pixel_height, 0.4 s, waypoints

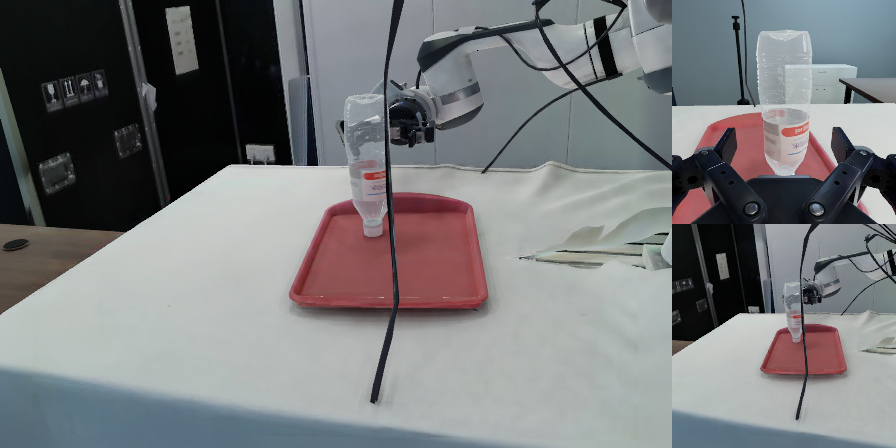R 61 254 971, -33 -1 -95, -95 1 33, 88. Camera 391, -3 38 92, 100 8 0

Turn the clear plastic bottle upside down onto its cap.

R384142138501499500499
